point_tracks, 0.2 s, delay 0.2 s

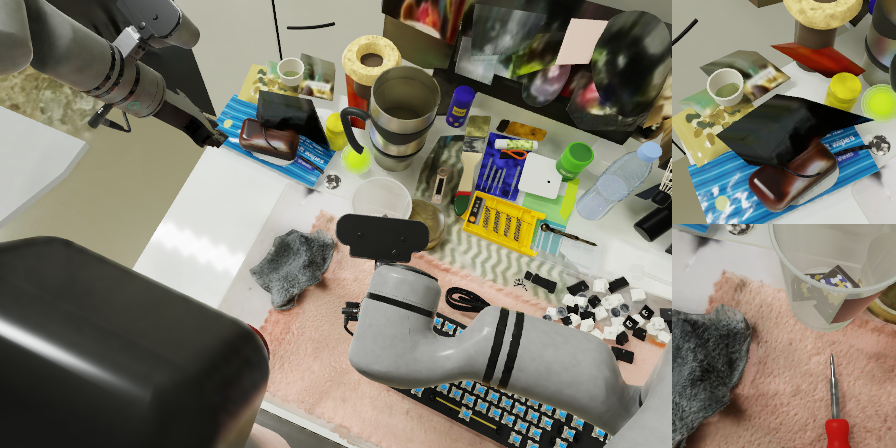R 57 128 710, 3 17 98, 100 8 -4, 35. L -171 -130 693, 34 13 93, 61 72 -32, 21. Camera 753, -1 -41 -91
0: (381.5, 314.2, 0.592)
1: (356.8, 312.0, 0.711)
2: (395.5, 315.4, 0.709)
10: (154.6, 99.0, 0.581)
11: (221.1, 140.4, 0.686)
12: (205.3, 120.9, 0.699)

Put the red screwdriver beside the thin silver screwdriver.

0: (379.3, 317.3, 0.608)
1: (355.1, 314.4, 0.727)
2: (393.2, 317.7, 0.725)
10: (154.6, 99.0, 0.581)
11: (220.9, 140.3, 0.686)
12: (205.4, 121.0, 0.699)
